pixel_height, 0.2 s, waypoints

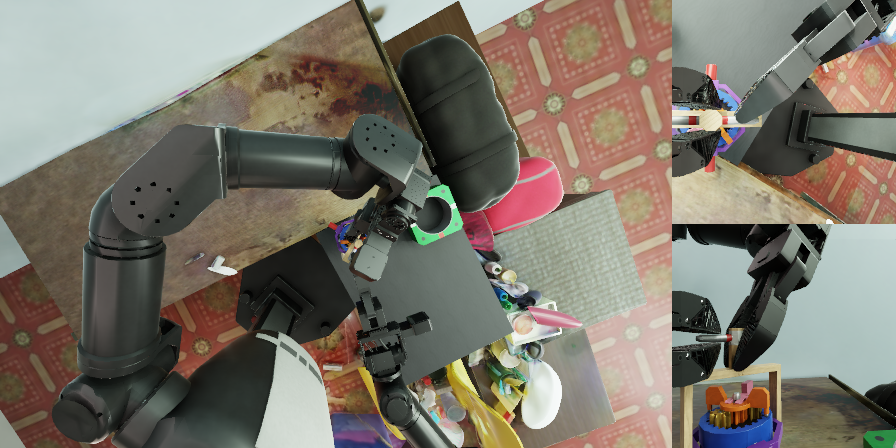R 43 626 -143, -28 2 96, -2 100 -3, 7. L 50 651 -114, -25 86 -44, -87 0 49, 18. Camera 819, 0 99 -11, 100 0 0

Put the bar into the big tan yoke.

R355257193500500500493 L357244168499500500482
